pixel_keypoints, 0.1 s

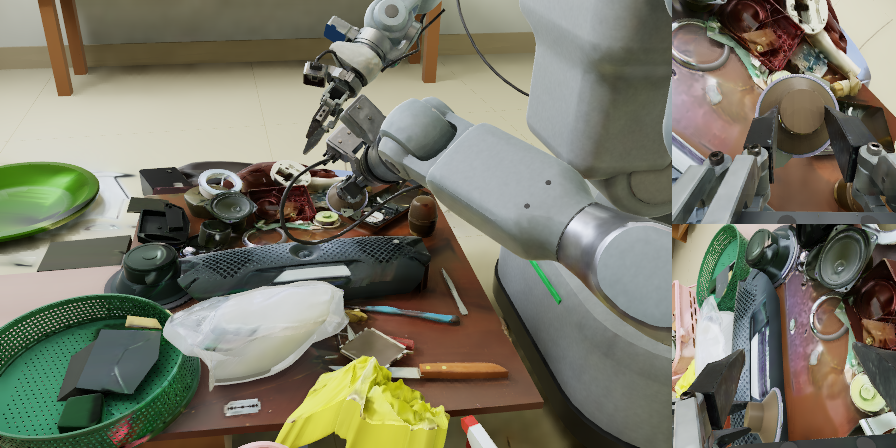R -51 -144 1176, -51 82 -26, -11 24 97, 79. L 18 -61 1096, -29 16 94, 64 -70 31, 32. Camera 613, 0 -87 -49

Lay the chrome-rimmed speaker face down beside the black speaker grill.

R500302500469375511464392508 L536416516520443511505463513
